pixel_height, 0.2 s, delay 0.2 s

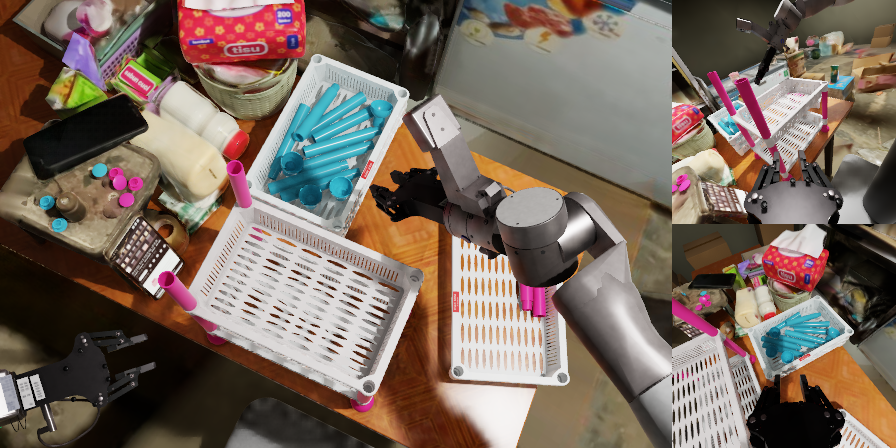R 70 789 338, -53 68 51, 77 14 62, 29. L -238 790 115, 90 25 37, 33 18 -93, 28. Camera 1018, 0 94 34, 100 0 0

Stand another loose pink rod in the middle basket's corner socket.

R422195207488518482501 L141354228500500500499
